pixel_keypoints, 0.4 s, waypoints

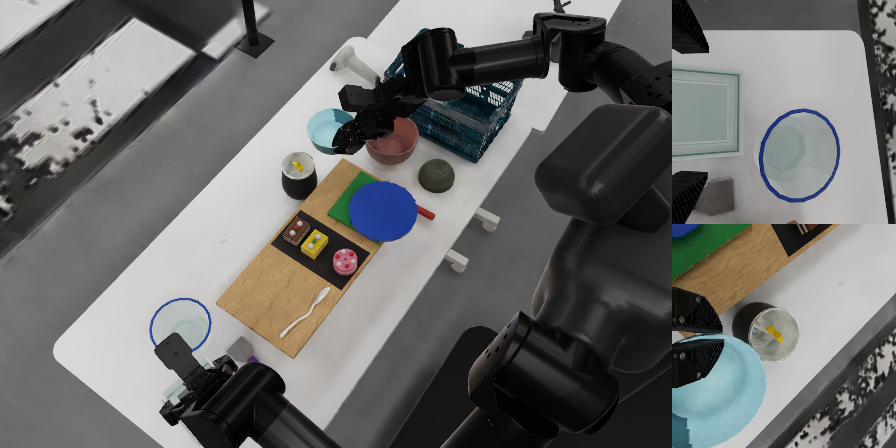R 9 -179 1464, -58 40 71, -24 -92 32, 5. L -277 315 1230, -37 11 92, 72 -60 36, 102. Camera 1332, 0 -51 -86

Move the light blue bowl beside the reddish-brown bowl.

R532342570504382569502372567 L370752500
